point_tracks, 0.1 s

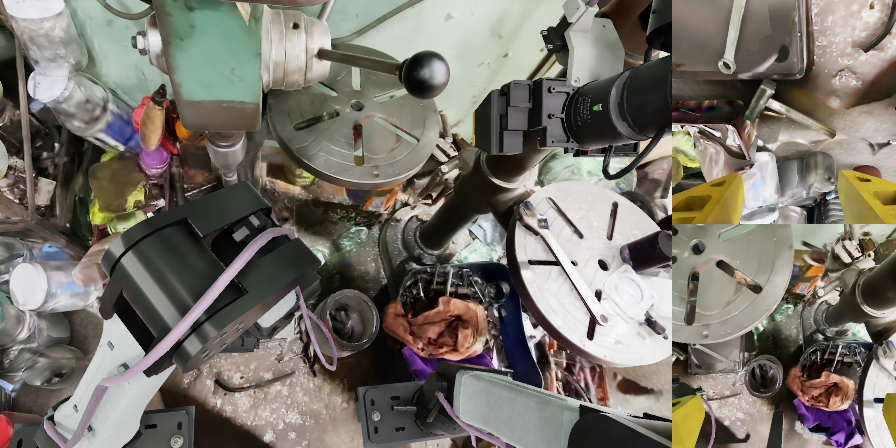R 211 -101 445, -20 -6 98, 98 -3 20, 94. L -189 176 728, -46 24 85, 2 97 -26, 49. Camera 1013, 19 -42 -89
0: (626.0, 108.1, 0.328)
1: (480.2, 131.7, 0.433)
2: (572.1, 133.3, 0.456)
10: (250.0, 318.9, 0.626)
11: (230.3, 341.3, 0.719)
12: (232.2, 302.1, 0.737)

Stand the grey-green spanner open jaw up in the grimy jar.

10: (261.2, 320.1, 0.654)
11: (235.2, 340.7, 0.743)
12: (242.6, 303.6, 0.766)
